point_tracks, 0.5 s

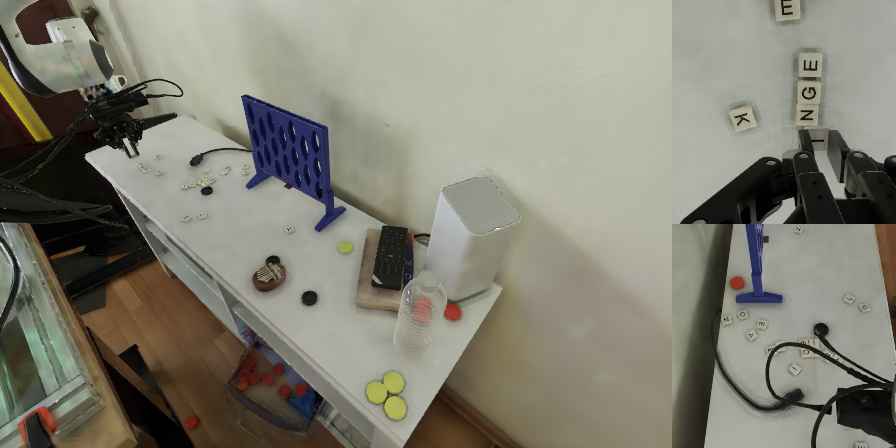R -610 -215 1003, 3 73 69, -69 51 -51, 17. Camera 569, -3 -72 -69
0: (112.2, 114.0, 0.921)
1: (137.9, 149.7, 1.012)
2: (125.7, 154.7, 0.993)

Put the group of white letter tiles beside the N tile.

0: (116.2, 119.9, 0.941)
1: (138.4, 155.2, 1.030)
2: (131.8, 157.8, 1.020)
